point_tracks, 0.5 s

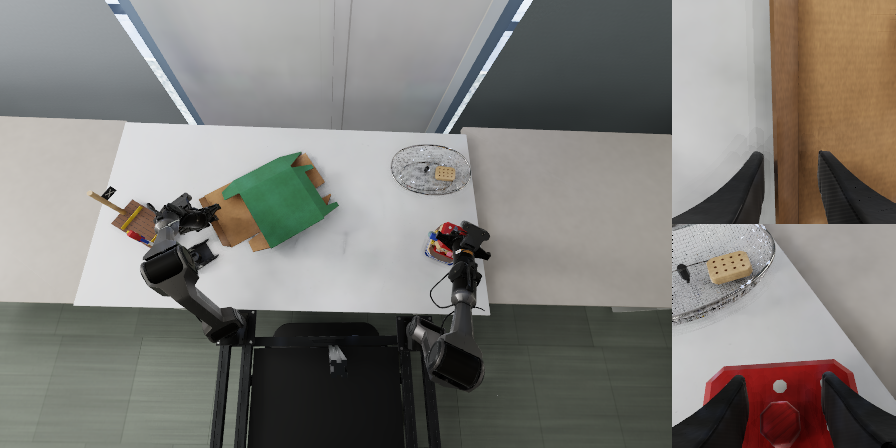R 406 31 992, 30 -47 83, 91 41 -10, 43. L -456 -13 1124, 15 4 99, 83 -55 -11, 33. Camera 1108, 3 -32 -95
0: (463.6, 254.3, 0.893)
1: (452.8, 229.5, 0.995)
2: (471.6, 237.6, 0.989)
10: (190.4, 218.3, 1.005)
11: (216.6, 216.3, 1.121)
12: (205.1, 224.3, 1.127)

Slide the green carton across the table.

0: (463.6, 254.3, 0.893)
1: (452.6, 229.4, 0.995)
2: (471.8, 237.7, 0.989)
10: (192.1, 219.5, 1.013)
11: (214.0, 219.7, 1.131)
12: (209.7, 222.8, 1.133)
